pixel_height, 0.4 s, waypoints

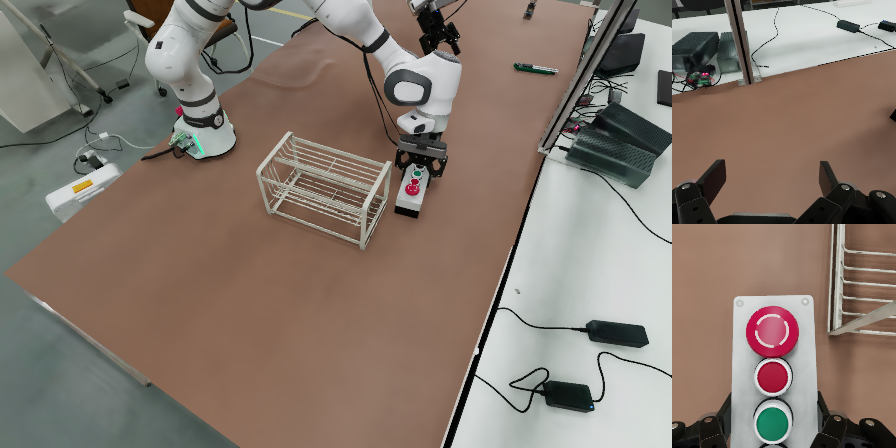R 223 795 733, -9 97 -24, -94 0 34, 72. L 368 653 1153, 48 64 -60, -78 0 -62, 88. Camera 844, -1 81 59, 100 2 0

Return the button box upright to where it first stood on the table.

R416182048500500500460 L449059191500500500501
